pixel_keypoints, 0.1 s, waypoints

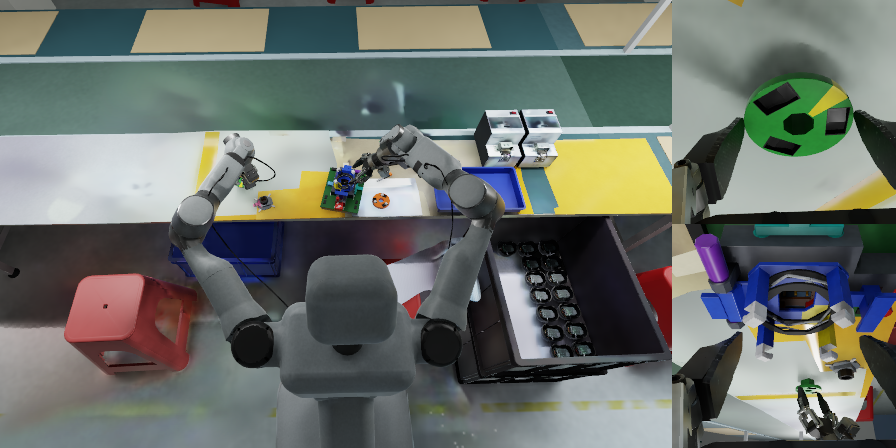R 60 -187 1392, -59 26 76, -20 87 -45, 77. L -379 -181 1487, -22 17 96, -82 50 -27, 70. Camera 1257, 0 -47 -88

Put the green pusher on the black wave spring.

R548409487528414485524442488 L407408463399429467417416465
